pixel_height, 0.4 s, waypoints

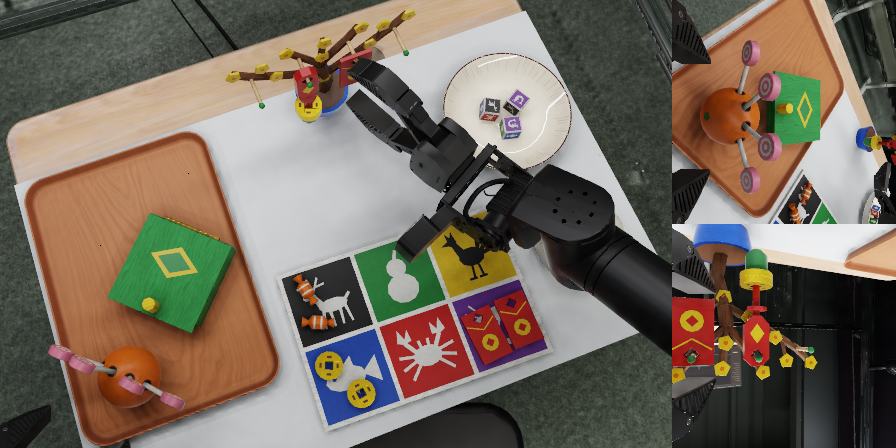R 22 747 391, -73 0 68, 0 -100 0, 79. L -281 786 -23, 28 68 68, 93 0 -38, 95. Camera 877, 0 96 26, 100 0 0

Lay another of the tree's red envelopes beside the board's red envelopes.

R351075129499501500501 L091425090500500500499
